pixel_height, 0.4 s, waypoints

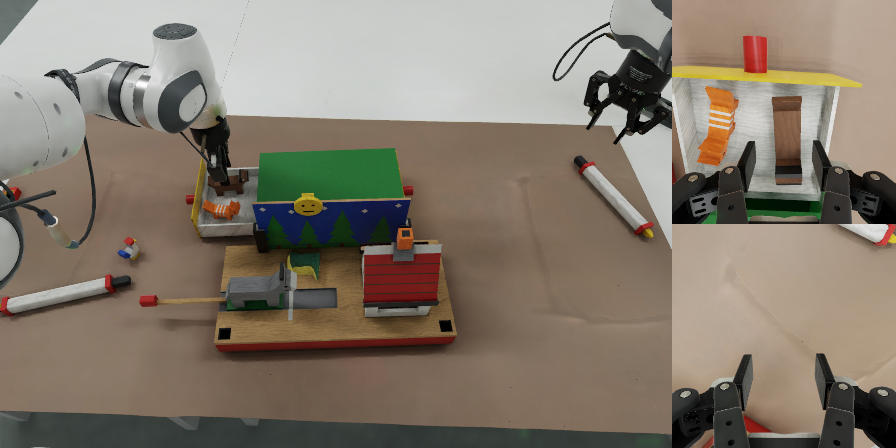R 509 563 609, 0 100 -1, 67 -1 -74, 51. L -249 735 655, 3 100 0, -11 0 99, 54. Camera 827, 0 82 57, 100 0 0

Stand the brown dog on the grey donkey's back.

R605131263500500500501 L224171097500497503499
